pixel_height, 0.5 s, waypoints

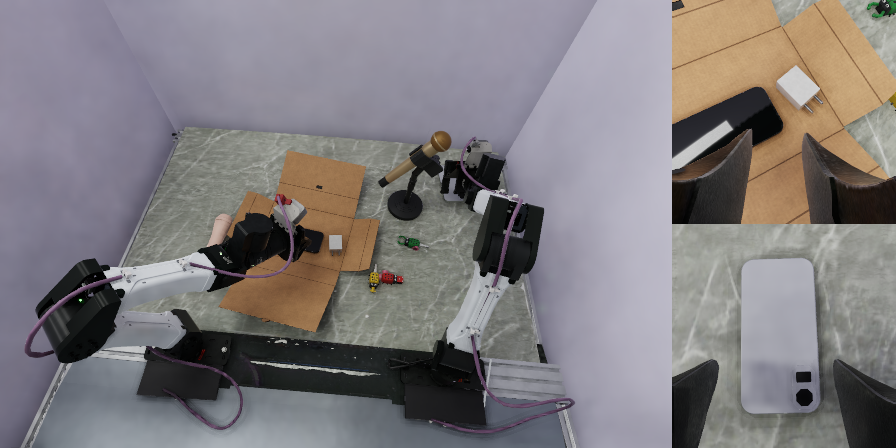R 396 866 694, 0 53 85, 100 0 0, 87. L -65 795 452, 65 39 65, 73 -8 -68, 36. Camera 924, 2 85 53, 100 -2 0

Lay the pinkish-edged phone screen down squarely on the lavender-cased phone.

R452182020508496498501 L303236129500500500499
